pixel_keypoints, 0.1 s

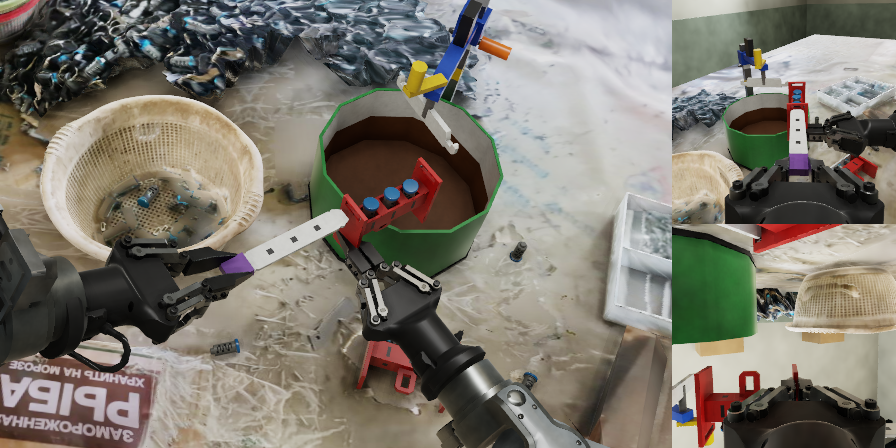R 8 12 844, -57 -72 39, -81 41 -42, 5. L -91 40 737, 67 -14 73, 57 72 -39, 22. Camera 851, 14 -56 -82

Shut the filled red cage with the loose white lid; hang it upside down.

R576648500515511499500524502 L294601502410575508399550496
